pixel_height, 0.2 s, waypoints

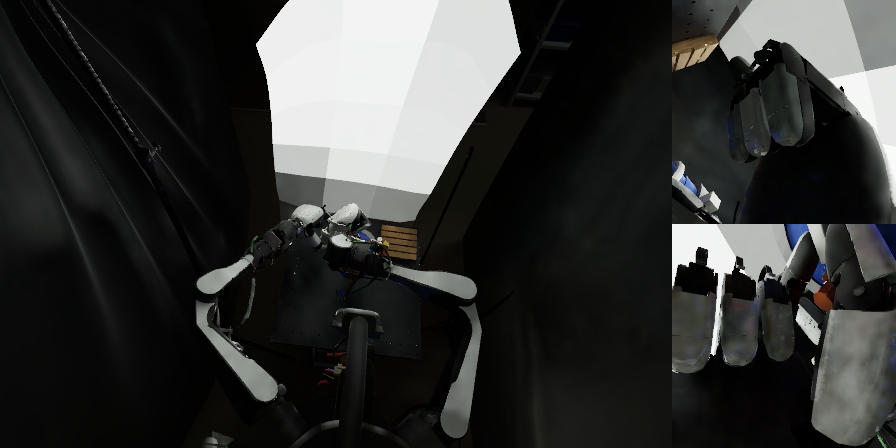R 89 937 573, 0 100 -1, 5 -1 -100, 9, tips 39 90 66, 41 55 70, 22 74 4, 36 74 -10, 49 73 -28. L -6 1082 693, 74 66 -13, 24 -7 97, 65, tips 22 -116 86, 21 -25 89, 23 -73 23, 40 -70 13, 57 -68 2. Camera 1168, 2 83 56, 100 -3 0

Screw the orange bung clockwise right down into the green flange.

R364237232500499500491t500500500 L326235085501500500505t500502500i500500500
